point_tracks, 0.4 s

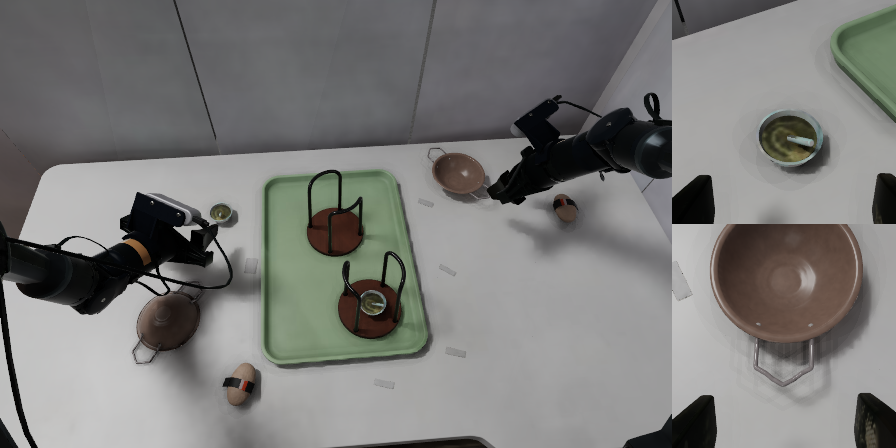R 295 -72 787, -31 16 94, 78 -52 35, 60. L -239 -1 769, 38 -36 85, 90 36 -24, 67. Camera 699, 0 -56 -83
0: (560.1, 162.3, 0.674)
1: (491.1, 193.8, 0.772)
2: (521.0, 170.9, 0.801)
10: (142.3, 252.8, 0.666)
11: (216.3, 232.7, 0.758)
12: (173.9, 214.2, 0.779)

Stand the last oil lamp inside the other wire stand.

0: (560.2, 162.3, 0.674)
1: (491.2, 193.8, 0.772)
2: (521.0, 171.0, 0.801)
10: (148.5, 250.0, 0.677)
11: (221.0, 230.7, 0.769)
12: (178.6, 211.7, 0.790)
